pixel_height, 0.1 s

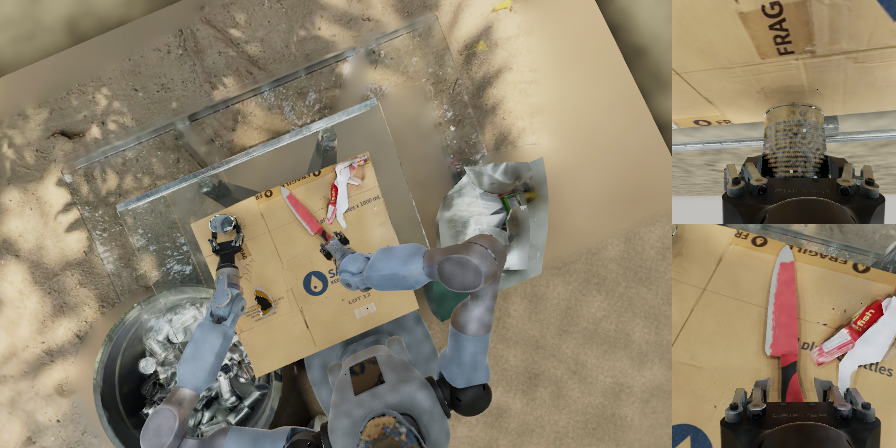R -31 1323 19, -28 91 32, 75 0 67, 50. L -374 1302 69, -18 50 85, -98 0 -20, 70. Camera 1380, 0 100 5, 100 0 0

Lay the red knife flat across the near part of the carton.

R327238052500500500499 L227223074500500500479
